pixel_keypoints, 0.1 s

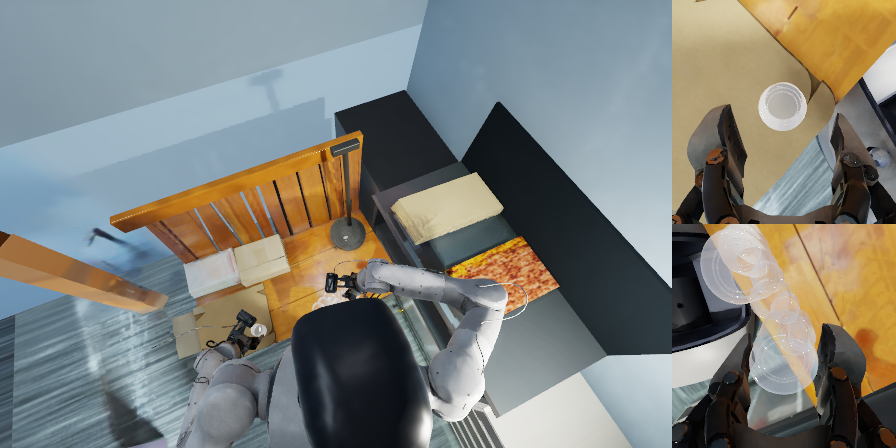R 36 254 1158, -41 35 84, 10 -90 43, 51. L -324 426 1177, 27 -11 96, 89 41 -21, 75. Camera 1359, -1 -42 -91

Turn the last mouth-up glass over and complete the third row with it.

R521589508506603515507593500 L403681520431669518409649519
